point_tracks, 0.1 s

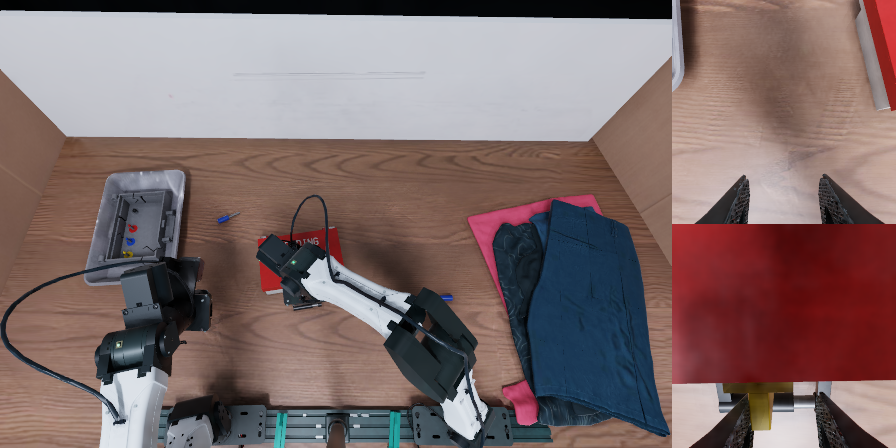R -64 160 833, -4 33 94, 99 -13 9, 28. L -278 148 713, -5 -8 100, 100 5 6, 32. Camera 876, 1 -45 -89
0: (306.3, 283.4, 0.720)
1: (298.1, 294.1, 0.831)
2: (318.6, 291.1, 0.835)
10: (172.0, 318.8, 0.594)
11: (209.7, 298.8, 0.715)
12: (183.0, 297.8, 0.712)

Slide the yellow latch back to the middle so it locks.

0: (307.4, 283.5, 0.719)
1: (299.2, 294.1, 0.830)
2: (319.9, 291.0, 0.834)
10: (172.0, 318.9, 0.594)
11: (209.7, 298.8, 0.715)
12: (183.0, 297.8, 0.712)
